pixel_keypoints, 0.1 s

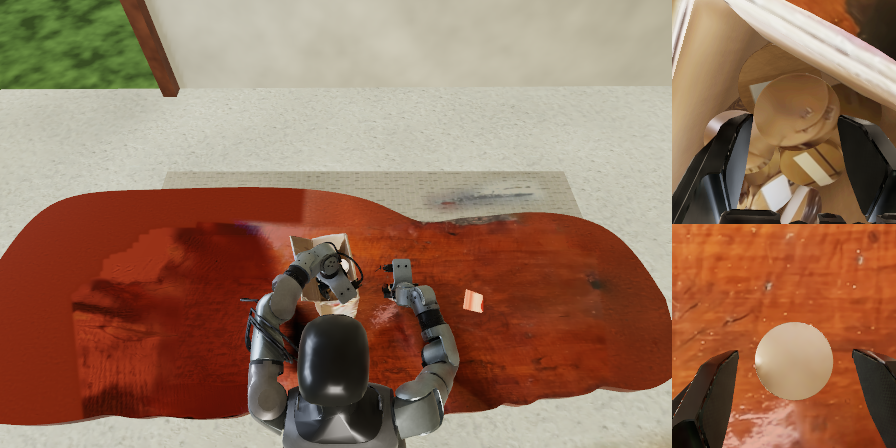R 180 188 1167, 0 2 100, 100 2 0, 62. L -1 187 1089, 15 64 75, -83 50 -26, 49. Camera 1117, -2 -57 -82

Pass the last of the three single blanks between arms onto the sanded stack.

R570605493545594491575596495 L492560490490605493509587490
